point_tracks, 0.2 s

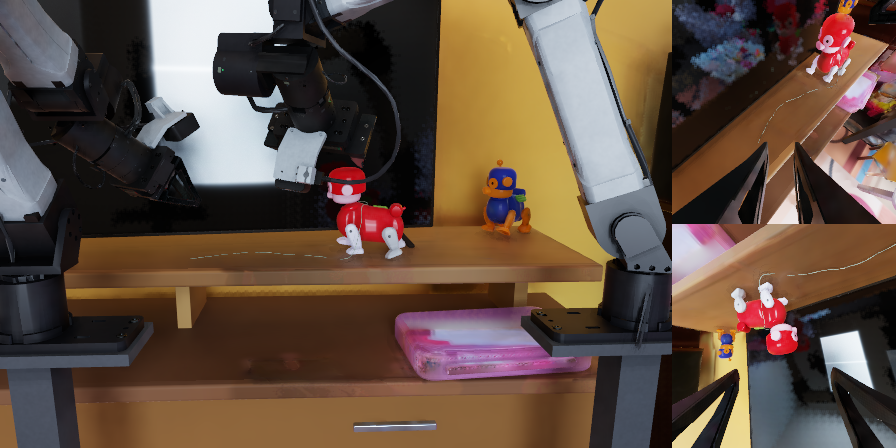R -11 -100 767, 19 44 88, -94 -16 29, 97. L -219 -39 772, 55 45 71, 74 13 -66, 29. Camera 232, 0 -98 -21
0: (308.9, 101.7, 0.662)
1: (367.4, 159.9, 0.750)
2: (291.5, 150.1, 0.784)
10: (116.8, 152.5, 0.687)
11: (195.6, 198.6, 0.756)
12: (176.9, 195.4, 0.788)

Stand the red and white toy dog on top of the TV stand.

done
